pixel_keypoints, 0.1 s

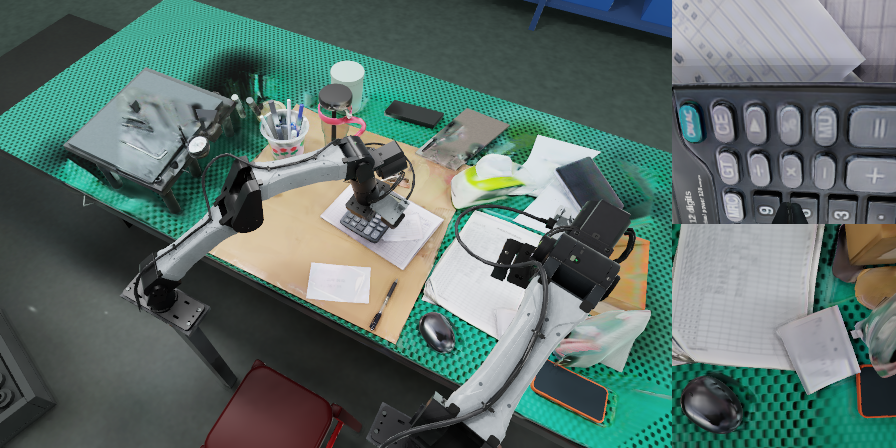R 338 90 722, 23 14 96, 88 40 -27, 98. L 94 -27 1090, 22 46 86, -60 76 -26, 0. Camera 958, 0 -56 -83

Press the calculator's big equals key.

R717577500 L531453475536495478541485478
